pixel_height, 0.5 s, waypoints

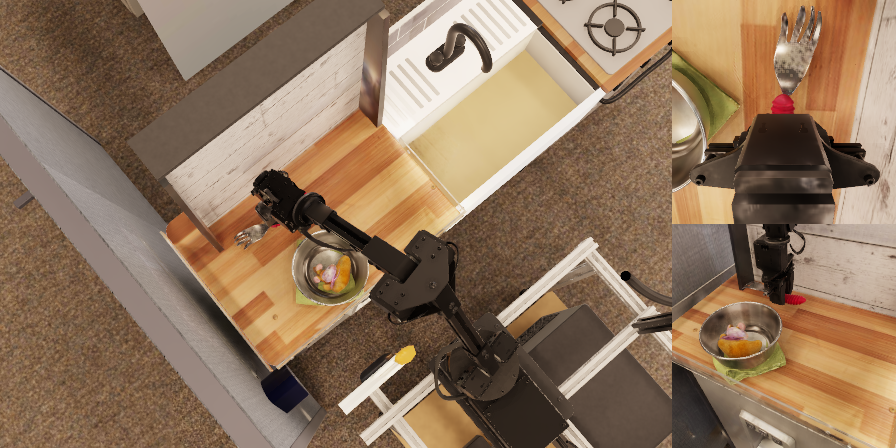R -74 1157 257, 2 100 -2, -67 3 74, 21. Camera 1194, 1 98 20, 100 -1 0

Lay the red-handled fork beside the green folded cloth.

R282208066501500501479
